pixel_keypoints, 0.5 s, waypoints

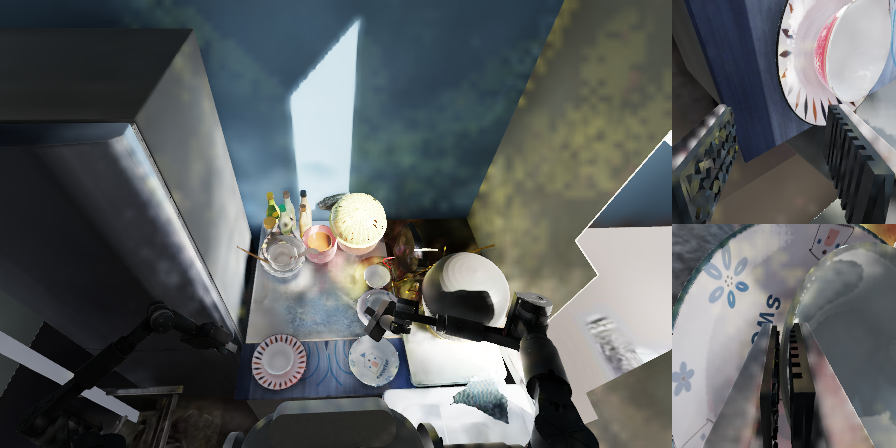R 140 351 1291, -21 11 97, 57 -79 22, 4. L -362 423 1129, 54 61 58, 83 -28 -48, 39. Camera 1262, 1 -67 -75

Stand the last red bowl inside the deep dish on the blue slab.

R547644504533643502540630505 L366664500400685498387688502
